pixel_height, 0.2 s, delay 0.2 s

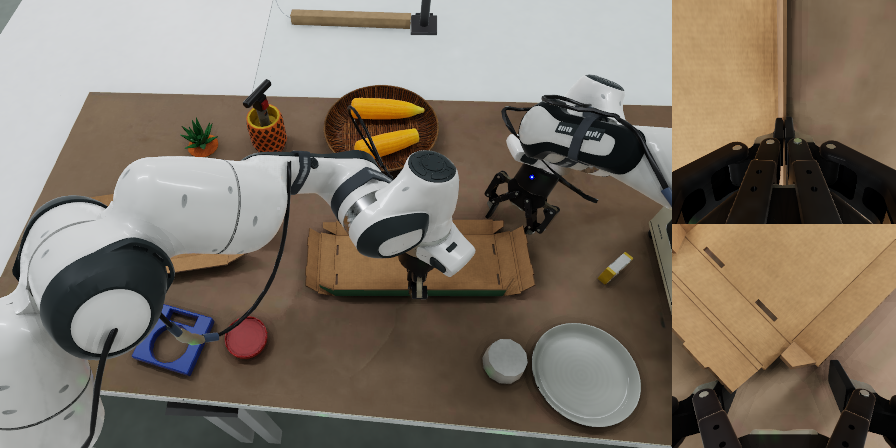R 303 936 555, -33 90 -30, -69 -2 72, 77. L 97 910 406, -2 99 -10, -3 -10 -99, 4. Camera 949, -5 85 52, 100 6 0

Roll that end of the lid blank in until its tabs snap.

R504236020502486502490 L413291025499500500496
